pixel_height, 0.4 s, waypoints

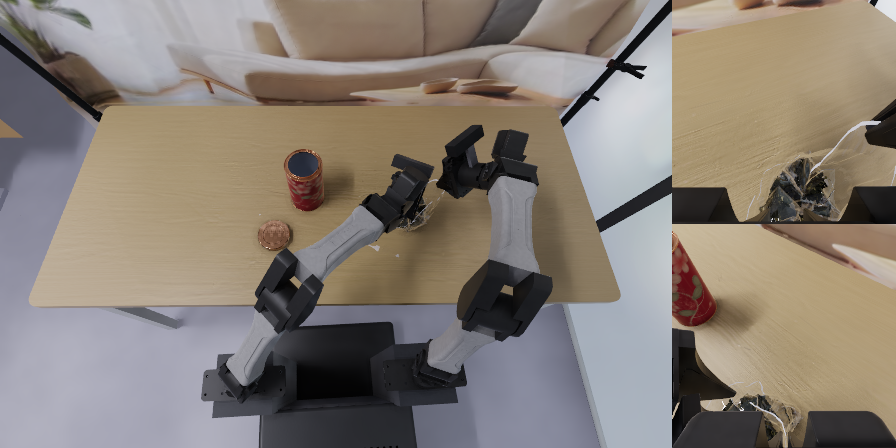R 274 731 453, -50 66 56, 76 3 65, 4. L 195 796 435, 43 62 66, 88 -10 -47, 29. Camera 905, 1 91 42, 100 -1 0

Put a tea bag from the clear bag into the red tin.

R441185174500500500497 L402212059493500507499
